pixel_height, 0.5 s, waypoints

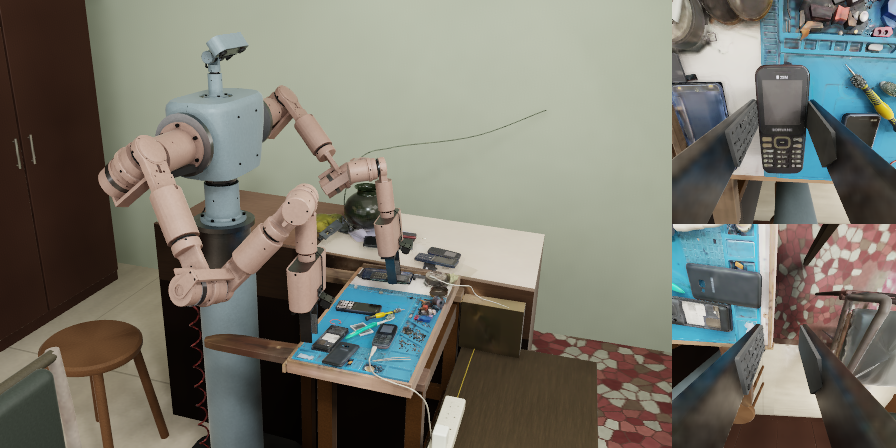R -61 747 1325, 2 100 1, -27 1 -96, 32. L 169 794 1740, 13 99 -4, -29 0 -96, 45. Camera 858, 0 34 94, 100 0 0

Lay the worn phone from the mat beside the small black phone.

R343320085500431500490 L416258072500505500493
